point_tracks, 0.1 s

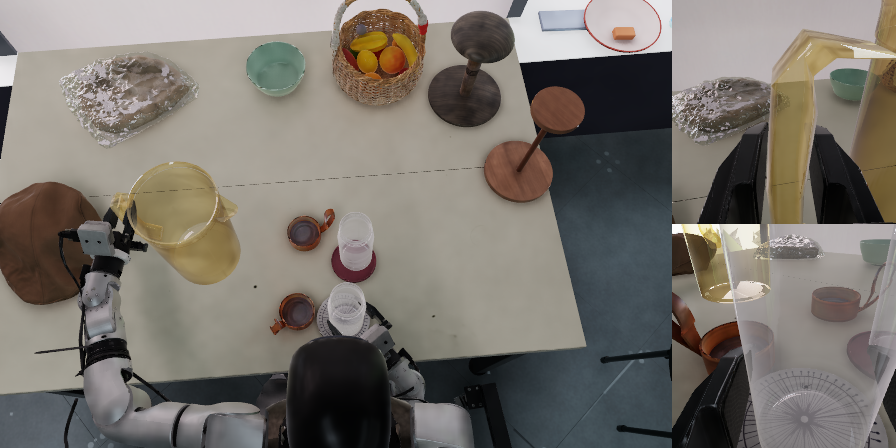R 17 167 1026, -64 -71 30, 77 -60 23, 64. L -373 -33 968, 8 -91 41, 100 7 -4, 21. Camera 1077, -1 -36 -93
0: (388.0, 363.2, 0.990)
1: (327.8, 327.5, 1.016)
2: (362.1, 298.9, 1.035)
10: (107.4, 269.1, 0.918)
11: (136.0, 206.0, 0.967)
12: (113.4, 204.4, 0.968)

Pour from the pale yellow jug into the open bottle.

0: (388.8, 363.3, 0.990)
1: (337.3, 320.5, 1.022)
2: (355.0, 305.9, 1.032)
10: (111.8, 270.5, 0.927)
11: (135.8, 206.9, 0.972)
12: (124.8, 205.7, 0.973)
